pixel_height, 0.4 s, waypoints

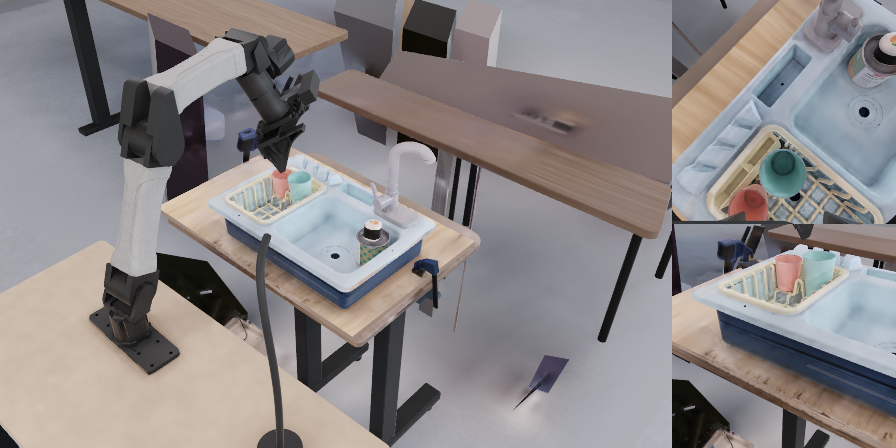R -107 716 1170, 49 87 -4, -6 -1 -100, 65. Camera 881, 0 60 80, 100 0 0

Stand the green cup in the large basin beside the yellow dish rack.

R297171134500500500499
